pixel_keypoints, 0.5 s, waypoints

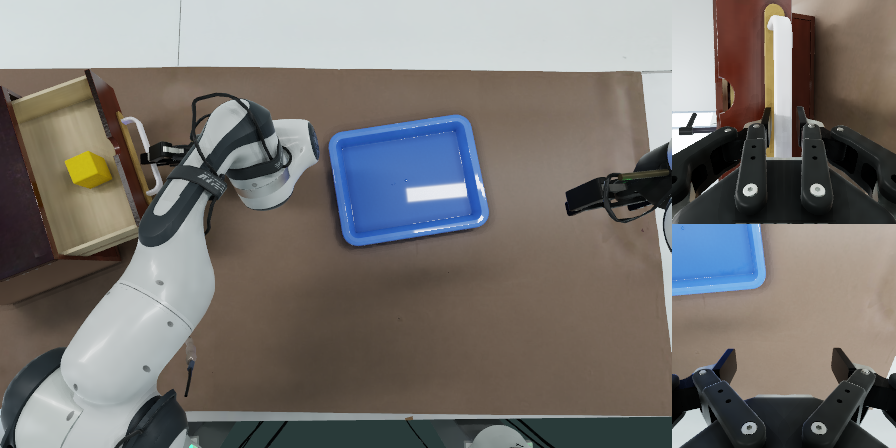R 388 -25 539, 2 23 97, 100 -7 0, 88. L -370 -129 732, -96 5 26, 26 1 96, 27. Camera 838, 0 -11 -99

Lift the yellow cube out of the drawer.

L374377435339396471311398444
